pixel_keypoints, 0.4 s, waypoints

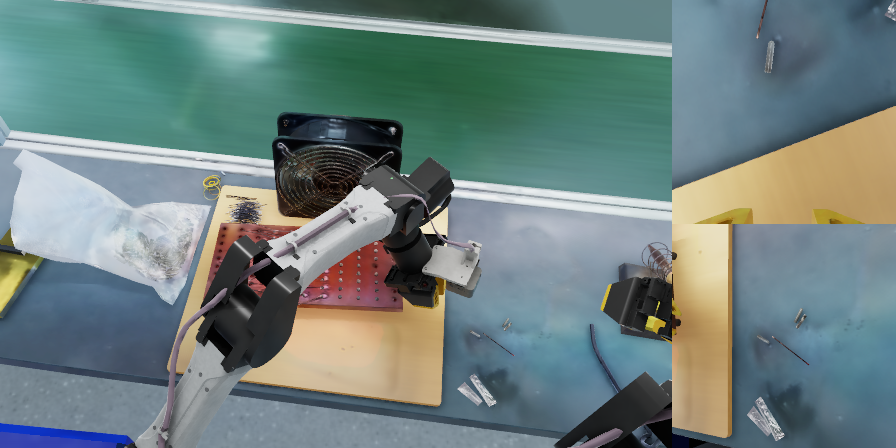R 390 117 810, -39 -2 92, 85 38 37, 94. L 157 111 985, 45 69 58, -46 73 -51, 18. Camera 968, 0 -55 -84

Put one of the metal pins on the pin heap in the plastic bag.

R874660500769613500827655500 L604565529631650523639625519
